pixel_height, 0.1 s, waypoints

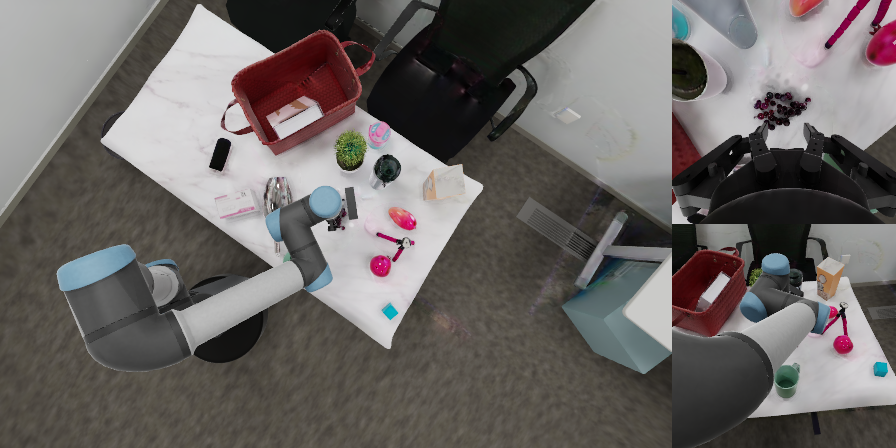R -13 1037 88, 2 100 0, 14 0 -99, 56. Camera 1154, 1 100 4, 100 -1 0

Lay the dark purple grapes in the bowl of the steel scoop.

R335211116500500501500
